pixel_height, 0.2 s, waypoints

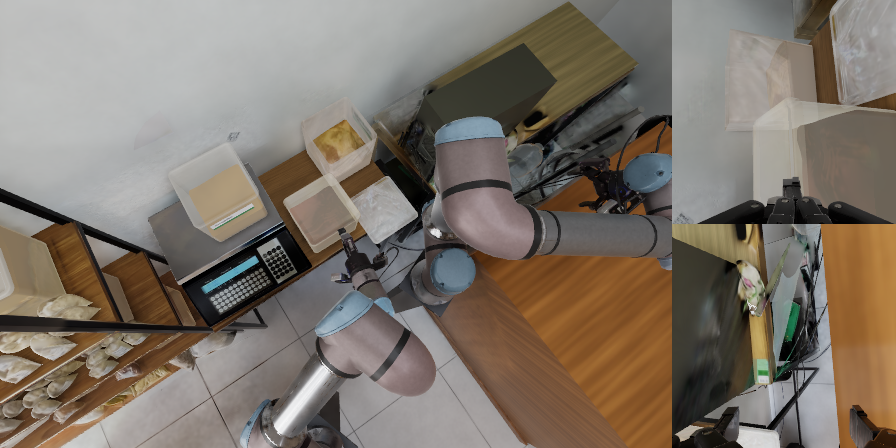R 655 890 373, -27 91 31, 41 40 -82, 88. L 20 1110 311, -35 34 87, 13 94 -31, 0. Camera 1268, 0 96 29, 100 0 0

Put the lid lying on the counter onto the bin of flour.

R575189378 L344236162500500499526
